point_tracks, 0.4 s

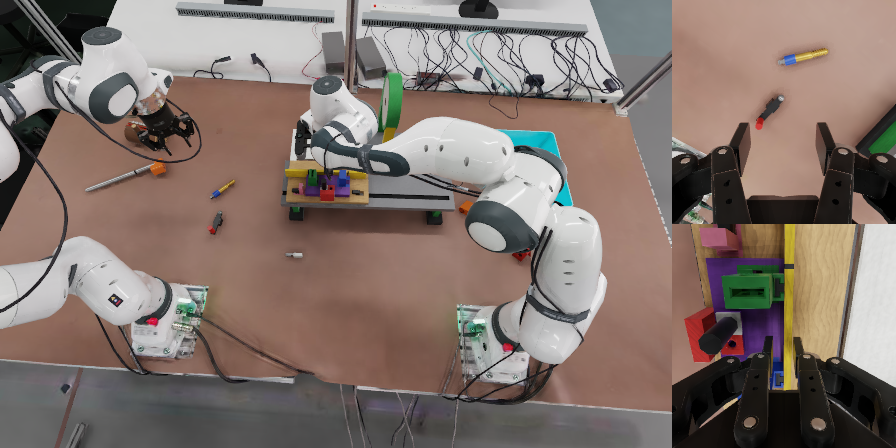R -19 -176 1083, 1 41 91, 2 -91 41, 20. L -449 -219 961, 0 40 92, 85 -48 21, 53. Camera 1113, 1 -41 -91
0: (329.2, 146.4, 0.974)
1: (330.1, 174.7, 1.075)
2: (330.4, 164.2, 1.091)
10: (158.8, 118.7, 0.851)
11: (191.1, 142.1, 0.969)
12: (166.9, 153.2, 0.953)

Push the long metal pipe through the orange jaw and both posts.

0: (330.7, 144.3, 0.970)
1: (331.3, 172.8, 1.072)
2: (331.7, 162.4, 1.088)
10: (158.8, 118.8, 0.851)
11: (191.1, 142.2, 0.969)
12: (167.0, 153.3, 0.954)
